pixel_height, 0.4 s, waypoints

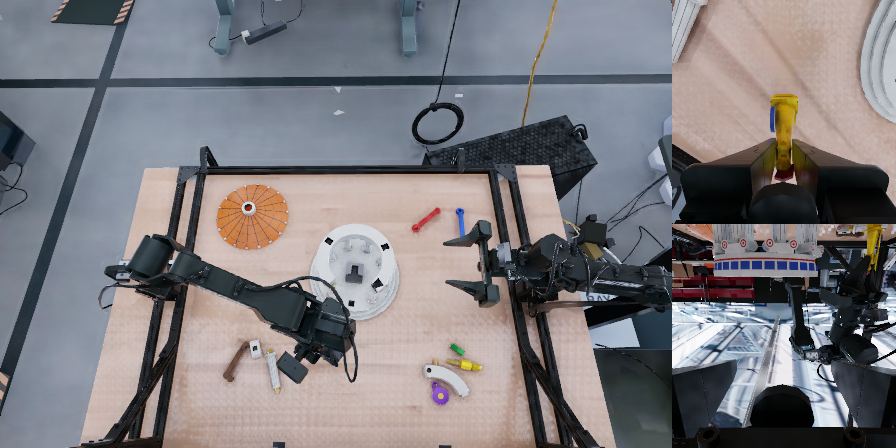R 224 831 276, -100 -1 4, -4 1 -100, 80. L -54 933 113, 20 97 -16, 61 1 79, 13. Camera 1040, -2 91 41, 100 2 0

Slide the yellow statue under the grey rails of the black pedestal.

L350290119500443500487
